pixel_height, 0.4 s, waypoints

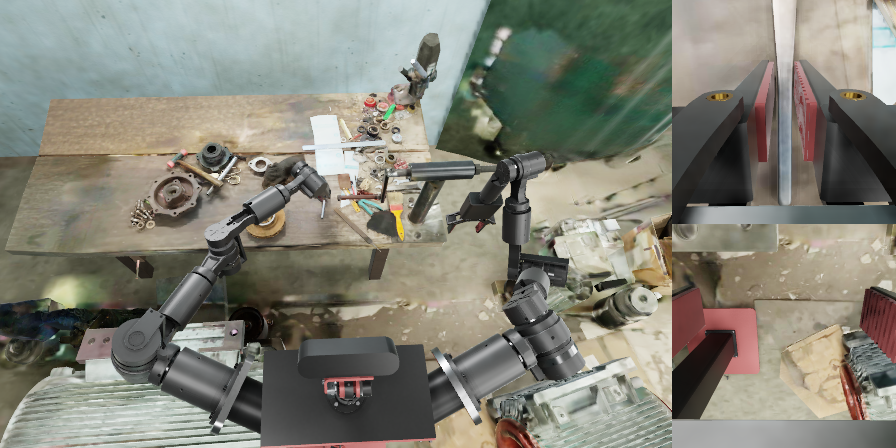R 435 1190 607, -2 100 3, 100 1 3, 86. L -36 1320 810, 18 94 30, 98 -16 -9, 12. Camera 1343, 1 88 47, 100 -1 0

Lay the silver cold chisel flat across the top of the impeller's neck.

R463231153 L324187088499500500488
